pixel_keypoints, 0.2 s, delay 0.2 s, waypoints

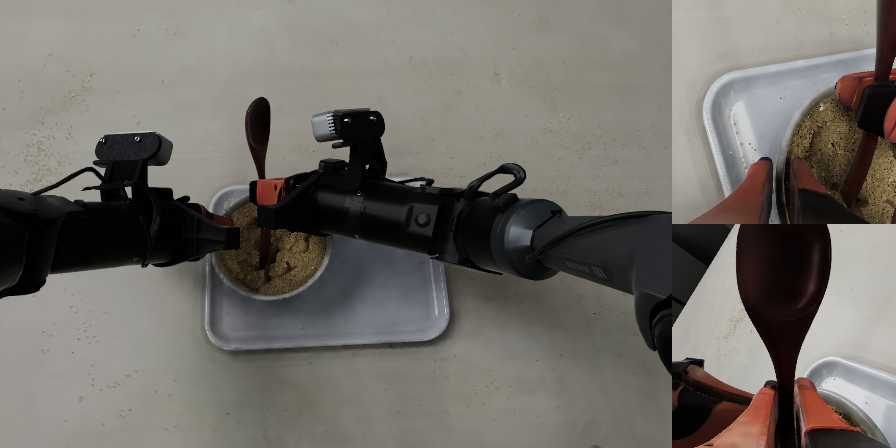R -72 -35 629, -83 -18 53, 55 -20 81, 10. L -125 4 643, 51 -3 86, 86 6 -51, 6. Camera 642, 0 -42 -91

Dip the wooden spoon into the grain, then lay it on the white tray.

R548433381439399420454395407 L278514481393509473356503494
